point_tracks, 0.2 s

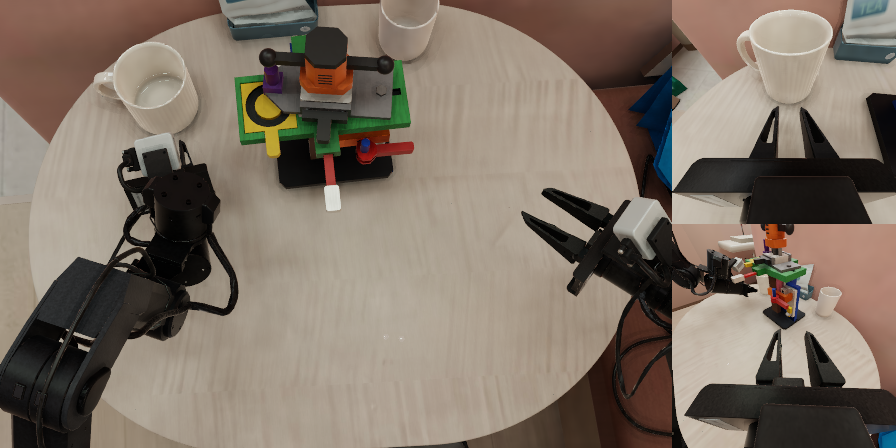R 222 -14 764, -77 -54 35, 62 -75 21, 27. L -210 -92 922, -23 -73 64, 97 -23 8, 28. Camera 910, 0 -26 -97
0: (651.8, 274.5, 0.722)
1: (534.3, 227.4, 0.759)
2: (559.3, 194.0, 0.769)
10: (179.0, 221.0, 0.845)
11: (189.3, 147.6, 0.924)
12: (152.2, 156.1, 0.920)

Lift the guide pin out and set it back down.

0: (651.8, 274.4, 0.722)
1: (534.1, 227.4, 0.759)
2: (559.5, 193.7, 0.769)
10: (179.2, 216.0, 0.850)
11: (189.3, 143.4, 0.929)
12: (151.7, 152.1, 0.925)
